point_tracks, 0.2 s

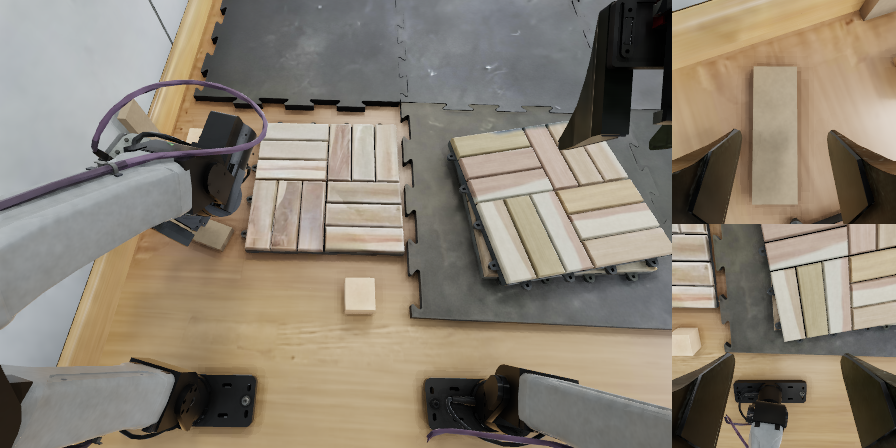R 279 -89 310, 1 -7 100, 100 1 -1, 87. L -268 -26 544, -75 -4 66, 36 -86 36, 70. Camera 560, -1 -40 -92
0: (790.3, 92.4, 0.190)
1: (562.1, 134.7, 0.311)
2: (670.5, 135.2, 0.310)
10: (216.2, 209.2, 0.464)
11: (195.7, 187.7, 0.560)
12: (168.1, 231.4, 0.528)

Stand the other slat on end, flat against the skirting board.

0: (790.5, 92.4, 0.190)
1: (562.1, 134.7, 0.310)
2: (670.5, 135.3, 0.309)
10: (214.8, 213.6, 0.465)
11: (193.3, 191.1, 0.559)
12: (164.8, 235.2, 0.525)
